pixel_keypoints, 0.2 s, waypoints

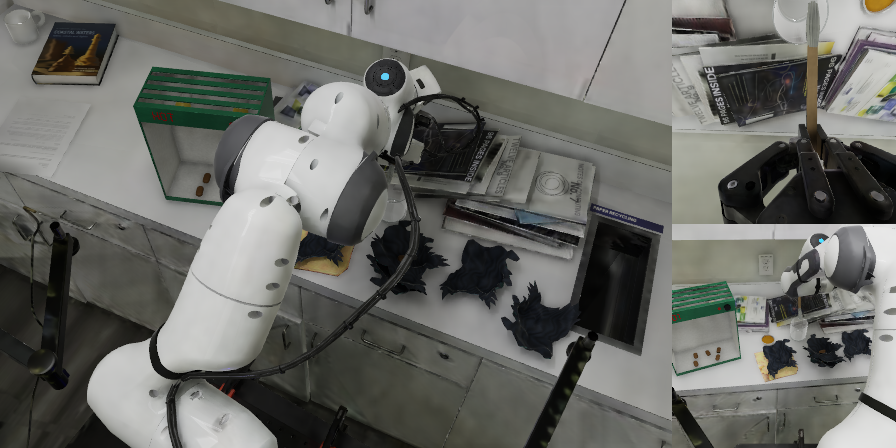R 151 -223 1379, 20 7 98, -94 -28 22, 12. Camera 1227, 0 -60 -80

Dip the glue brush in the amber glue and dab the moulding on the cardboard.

R569335519577356518569352516
